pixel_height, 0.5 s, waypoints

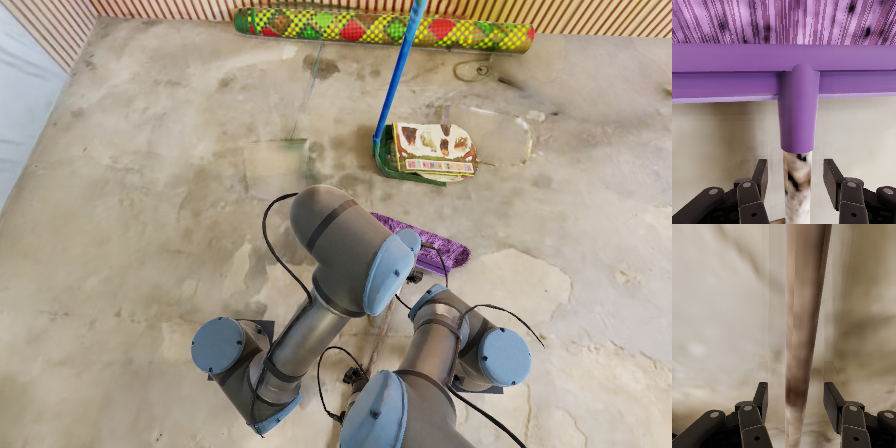R 105 1157 -3, 18 87 45, -92 -1 38, 52. L 227 1145 297, 13 99 -6, 91 -15 -38, 52. Camera 1183, 0 92 40, 100 0 0

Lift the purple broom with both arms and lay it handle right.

R369372022500502500460 L400279032500500500460
